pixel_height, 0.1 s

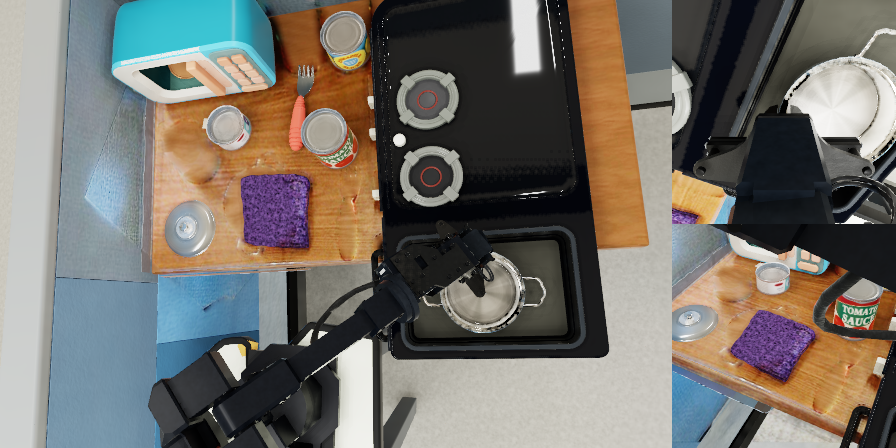R -3 669 52, 2 100 2, 46 1 -89, 10. Camera 724, -24 96 15, 97 25 0

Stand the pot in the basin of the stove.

R460265033498498502490
